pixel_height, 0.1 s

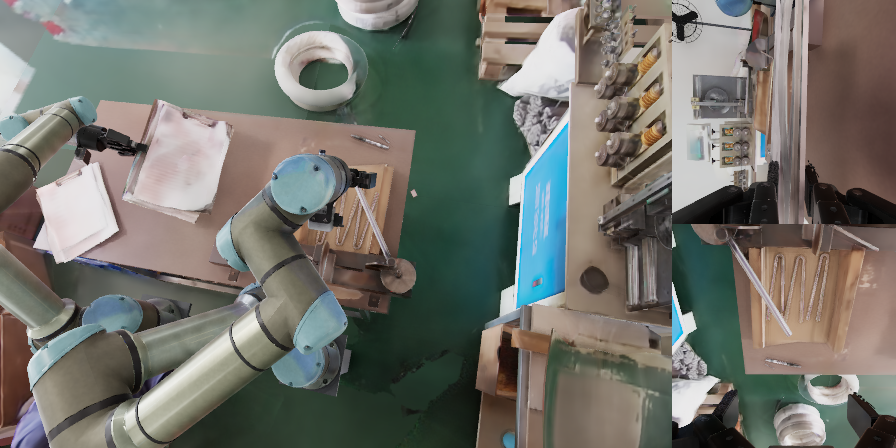R -71 710 354, 7 88 48, -98 -1 17, 88. L -699 967 599, 93 32 -17, -31 95 6, 22. Camera 1130, -11 94 33, 99 11 0

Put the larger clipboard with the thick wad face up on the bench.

R341174421 L143150160500500500478
